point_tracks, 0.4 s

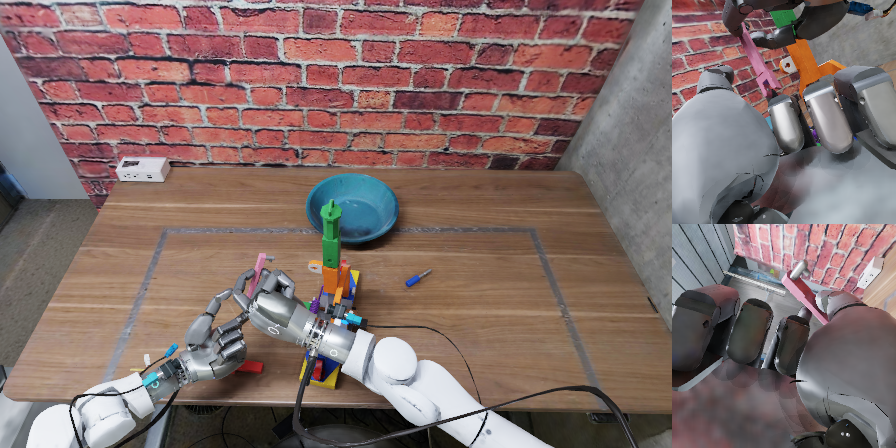R -146 91 767, -38 -65 65, 80 12 59, 10, tips -15 -147 242, -14 -164 243, -3 -137 150, 18 -140 143, 34 -151 127. L -182 142 795, 53 -83 -17, 74 35 58, 43, tips -49 140 239, -48 191 239, -19 146 142, 0 150 131, 19 159 122. Camera 890, 0 -66 -75
0: (276.3, 325.3, 0.688)
1: (250.3, 272.4, 0.758)
2: (264.9, 273.2, 0.776)
3: (-0.015, -0.147, 0.242)
4: (-0.014, -0.164, 0.243)
5: (-0.003, -0.137, 0.150)
6: (0.018, -0.140, 0.143)
7: (0.034, -0.151, 0.127)
10: (211.9, 346.3, 0.816)
11: (255.4, 301.6, 0.814)
12: (226.8, 293.7, 0.777)
13: (-0.049, 0.140, 0.239)
14: (-0.048, 0.191, 0.239)
15: (-0.019, 0.146, 0.142)
16: (0.000, 0.150, 0.131)
17: (0.019, 0.159, 0.122)

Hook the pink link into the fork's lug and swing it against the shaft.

0: (276.3, 325.3, 0.688)
1: (252.7, 272.5, 0.761)
2: (262.6, 273.0, 0.773)
3: (-0.015, -0.146, 0.243)
10: (224.3, 344.0, 0.794)
11: (266.9, 294.5, 0.799)
12: (235.7, 284.7, 0.767)
14: (-0.047, 0.190, 0.238)
